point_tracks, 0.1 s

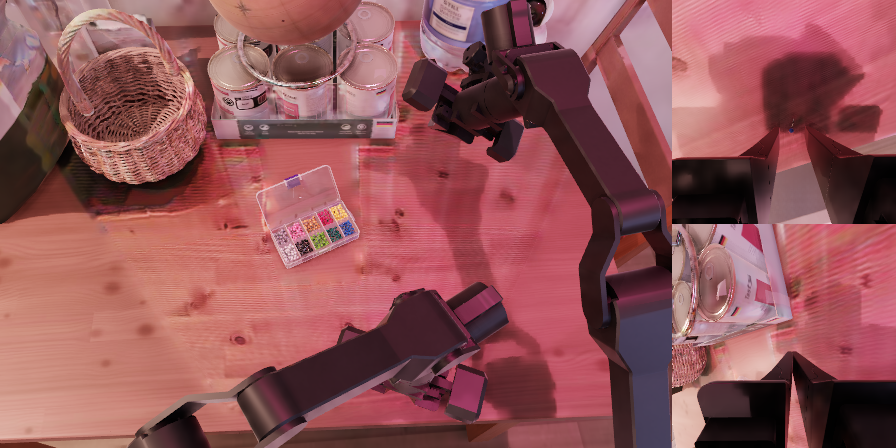R 146 -149 841, -42 5 90, 83 43 37, 0. L 87 218 760, 0 47 89, 94 30 -16, 24. Camera 788, 0 -47 -88
0: (488.7, 104.3, 0.732)
1: (429.4, 120.4, 0.837)
2: (439.7, 127.1, 0.845)
10: (411.7, 364.4, 0.654)
11: (416.9, 392.0, 0.757)
12: (385.7, 381.0, 0.764)

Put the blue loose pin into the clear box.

0: (488.8, 104.2, 0.732)
1: (429.5, 120.3, 0.837)
2: (439.8, 127.0, 0.844)
10: (411.9, 365.2, 0.656)
11: (417.0, 393.1, 0.759)
12: (385.2, 381.6, 0.766)
